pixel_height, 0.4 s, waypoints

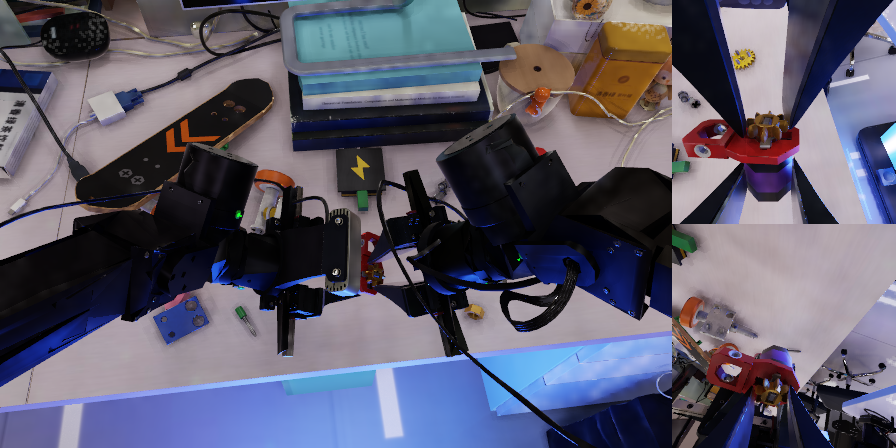R 44 480 215, -57 80 19, 22 36 -91, 22. L 13 512 223, 80 59 9, -3 19 -98, 29. Camera 605, 0 87 49, 100 0 0

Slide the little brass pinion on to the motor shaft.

R378273123500501500515 L349279094500501499471
